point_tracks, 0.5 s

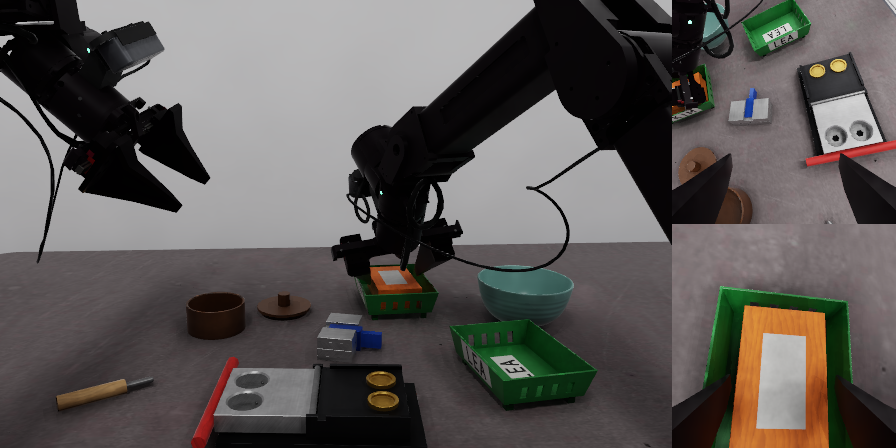R 80 70 816, 1 61 79, 98 -16 12, 68. L -149 -36 577, 74 65 17, -18 43 -89, 69. Camera 307, 0 -97 -23
0: (400.7, 221.3, 0.720)
1: (363.0, 279.7, 0.810)
2: (424.0, 268.7, 0.821)
10: (84.6, 104.1, 0.557)
11: (164.1, 206.0, 0.537)
12: (201.2, 171.7, 0.616)

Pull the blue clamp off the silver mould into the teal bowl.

0: (400.2, 217.7, 0.721)
1: (361.7, 274.8, 0.812)
2: (422.6, 264.7, 0.822)
10: (84.7, 103.9, 0.557)
11: (164.0, 205.9, 0.537)
12: (201.3, 171.5, 0.616)
